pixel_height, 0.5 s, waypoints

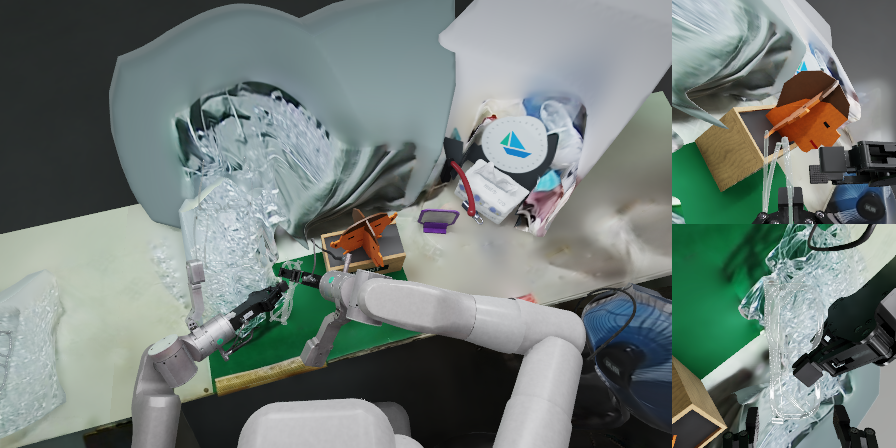R -83 926 334, -53 75 40, -82 -58 1, 61. L -120 957 322, 75 18 64, 53 -75 -40, 3. Camera 1133, -1 90 44, 100 1 0

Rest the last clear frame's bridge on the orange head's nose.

R292276185500500500501 L282287176500500500497
